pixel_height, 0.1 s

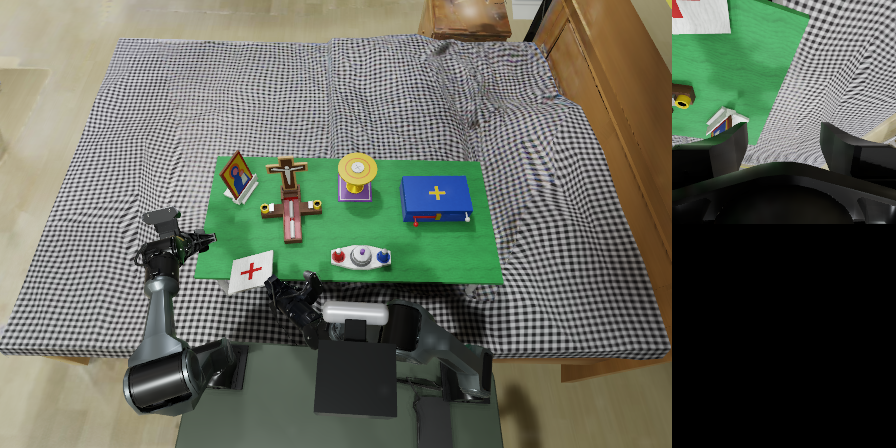R -162 1003 358, -61 44 66, -29 -90 33, 6. L -358 887 419, -16 85 51, -96 -1 -29, 65. Camera 1347, 1 88 47, 100 -2 0

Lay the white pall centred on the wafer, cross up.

R269282350501500501494 L186243460500500500501
